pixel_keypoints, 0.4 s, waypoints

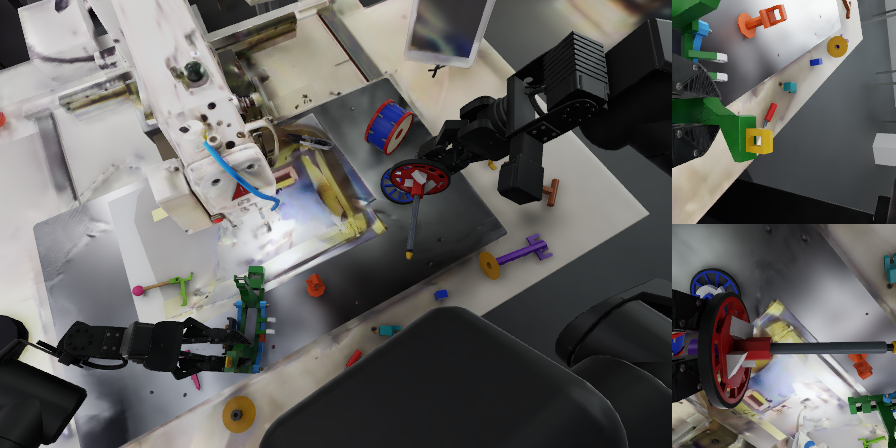R 145 -97 616, -45 27 85, -87 -35 -35, 20. L -165 227 653, 87 22 45, -3 92 -39, 23. Camera 757, 0 -39 -92

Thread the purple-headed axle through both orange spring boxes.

R642363500590417494582410505 L337684502407716498411666506
